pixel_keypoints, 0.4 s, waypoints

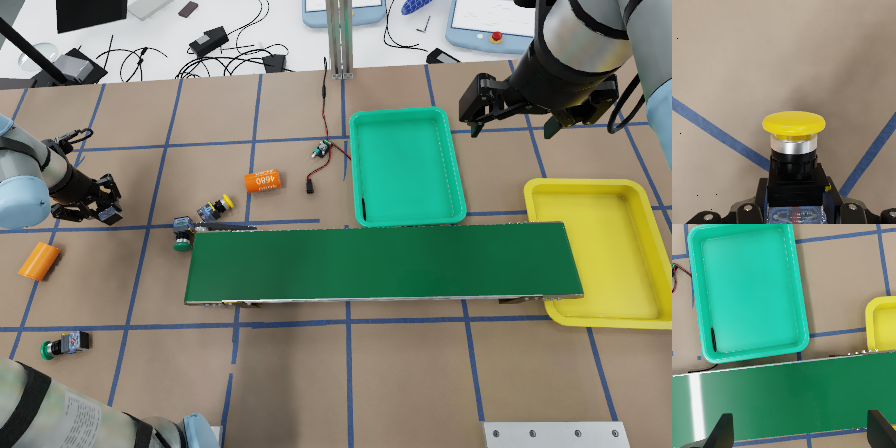R 227 -120 479, 8 23 97, 99 5 -9, 89. L -526 -28 845, 7 38 92, 82 -55 17, 41. Camera 792, -6 -41 -91

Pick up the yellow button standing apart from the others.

L261427343313454363304457380
